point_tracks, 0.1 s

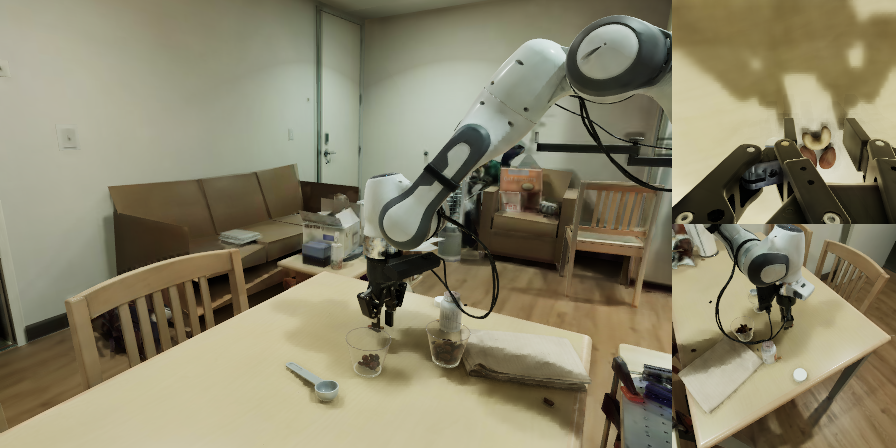R 109 232 941, 2 97 23, -77 16 -61, 40. Camera 471, 0 -97 -24
0: (383.1, 275.0, 0.914)
1: (391.6, 319.9, 0.959)
2: (373.5, 327.9, 0.923)

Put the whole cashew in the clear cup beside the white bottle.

0: (382.3, 278.5, 0.917)
1: (389.7, 322.8, 0.964)
2: (371.7, 330.6, 0.928)
